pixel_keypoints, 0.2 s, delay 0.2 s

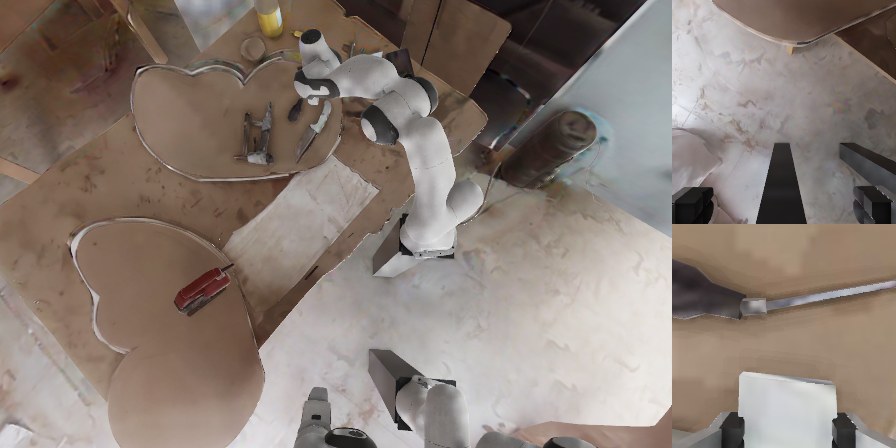R -73 -554 1356, 3 21 98, 15 -97 21, 42. L -48 533 879, 1 24 97, 7 -97 24, 78. Camera 1289, 0 -25 -97

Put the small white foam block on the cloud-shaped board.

R478277525480308526480301519
